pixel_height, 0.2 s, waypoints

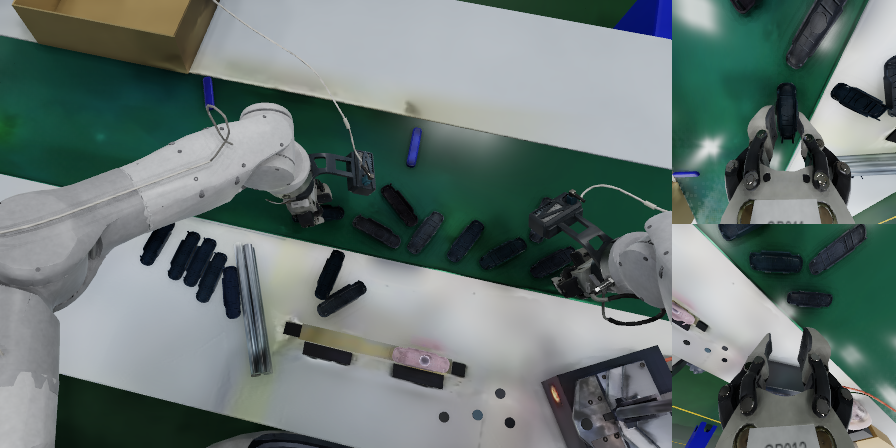R 351 875 272, -13 97 22, 85 -1 53, 37. L -31 944 410, 27 96 2, 8 0 -100, 27. Camera 975, 0 92 38, 100 0 0

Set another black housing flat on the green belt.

R568278101500500500499 L318217015500499500488
